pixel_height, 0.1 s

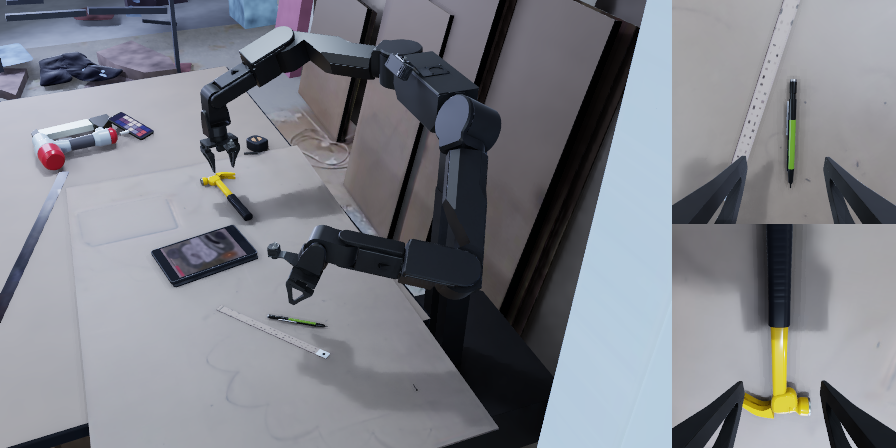R -349 1104 1928, 7 99 -11, -86 0 -52, 59. L -94 1108 1328, -36 93 8, 23 1 97, 59. Camera 1220, 0 56 83, 100 0 0

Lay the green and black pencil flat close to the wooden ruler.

R224166116499500500501 L297291112501501500501
